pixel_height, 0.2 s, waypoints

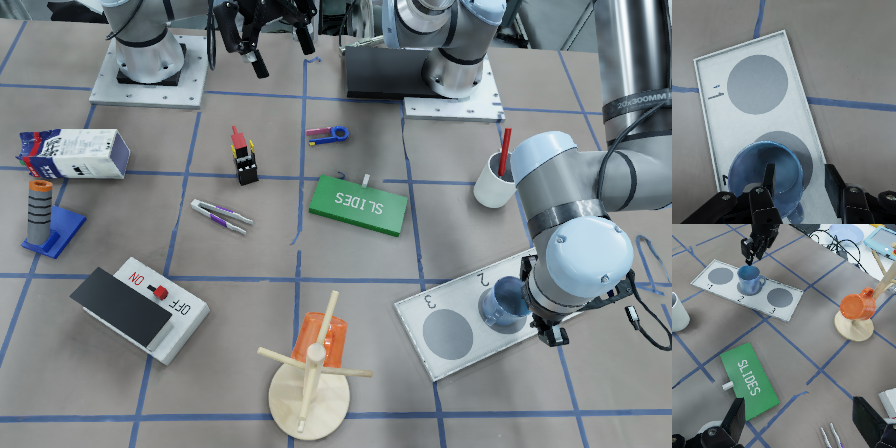R -35 436 521, 40 79 -47, -68 -8 -72, 88. L 383 670 246, 29 95 15, 14 11 -98, 44. Camera 772, 7 86 51, 100 -8 0

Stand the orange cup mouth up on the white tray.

R288068337500501500500 L533309102500500500501
